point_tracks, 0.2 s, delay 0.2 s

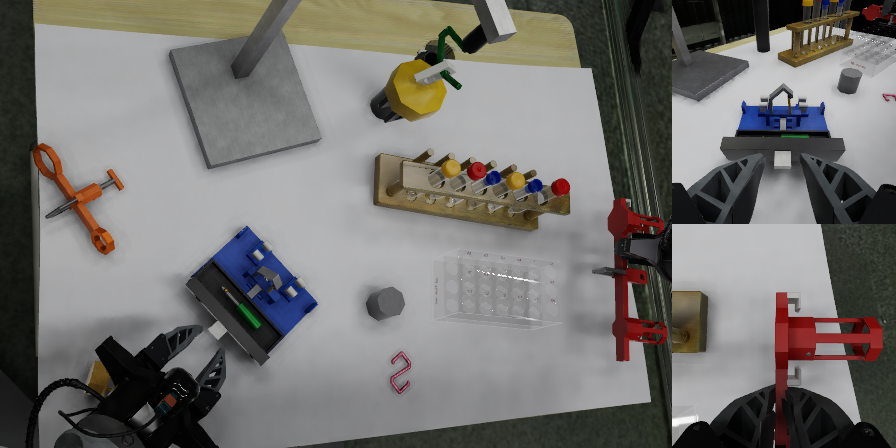R 381 37 1084, -36 -5 93, 92 16 36, 8. L -137 128 858, 38 -44 81, 67 74 8, 26. Camera 924, 37 -24 -90
0: (694.5, 260.7, 0.972)
1: (616.3, 250.7, 1.079)
2: (633.0, 253.7, 1.089)
10: (138.7, 418.8, 0.760)
11: (220.0, 362.2, 0.860)
12: (190.0, 330.4, 0.856)

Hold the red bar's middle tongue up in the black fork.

0: (697.3, 236.4, 0.950)
1: (618.2, 223.6, 1.056)
2: (630.1, 225.6, 1.064)
10: (138.7, 418.8, 0.760)
11: (220.4, 362.6, 0.860)
12: (189.9, 330.1, 0.856)
